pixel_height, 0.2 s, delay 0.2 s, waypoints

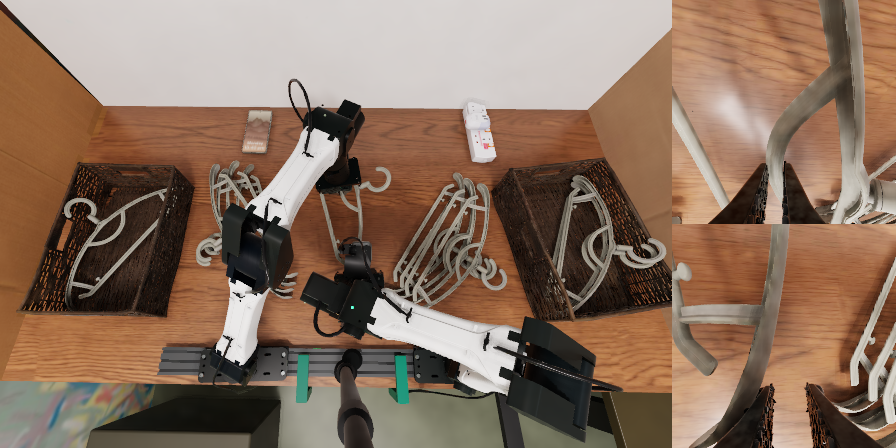R 59 694 143, 16 81 56, 98 -19 -1, 17. L 11 668 341, 14 99 -2, 98 -13 13, 11. Camera 791, -1 93 36, 100 1 0

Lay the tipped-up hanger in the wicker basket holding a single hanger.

R363272097499500501501 L341192127500500498489
